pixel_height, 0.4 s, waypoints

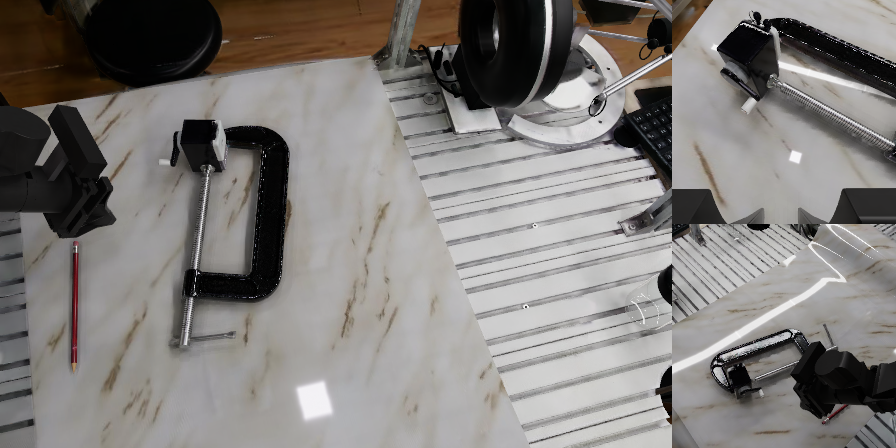R -277 761 389, 58 72 39, 54 3 -84, 29. Camera 819, 6 89 45, 100 -7 0

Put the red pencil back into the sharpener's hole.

R081235074517434490501
